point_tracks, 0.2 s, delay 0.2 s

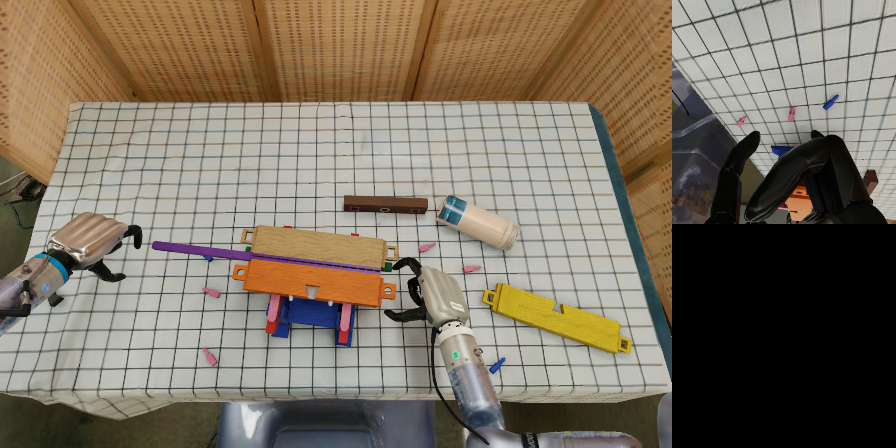R 108 127 737, -89 -1 46, 22 -89 40, 79, tips -28 86 126, -38 150 137, -40 85 90, -52 87 72, -66 87 59. L -383 68 726, 39 53 76, 23 -85 47, 53, tips 19 91 119, 39 134 139, 33 85 81, 45 87 64, 61 89 53. Camera 850, -1 -38 -93
0: (460.2, 298.0, 0.681)
1: (389.7, 318.0, 0.717)
2: (398.0, 267.4, 0.756)
3: (-0.028, 0.086, 0.126)
4: (-0.038, 0.150, 0.137)
5: (-0.040, 0.085, 0.090)
6: (-0.052, 0.087, 0.072)
7: (-0.066, 0.087, 0.059)
10: (69.7, 227.2, 0.635)
11: (137.6, 243.7, 0.743)
12: (118.6, 279.3, 0.708)
13: (0.019, 0.091, 0.119)
14: (0.039, 0.134, 0.139)
15: (0.033, 0.085, 0.081)
16: (0.045, 0.087, 0.064)
17: (0.061, 0.089, 0.053)

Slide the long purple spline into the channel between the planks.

0: (460.2, 298.1, 0.681)
1: (389.4, 319.8, 0.715)
2: (398.3, 265.9, 0.758)
3: (-0.028, 0.087, 0.125)
10: (73.1, 229.7, 0.645)
11: (140.2, 244.1, 0.755)
12: (119.9, 282.5, 0.717)
14: (0.039, 0.133, 0.139)
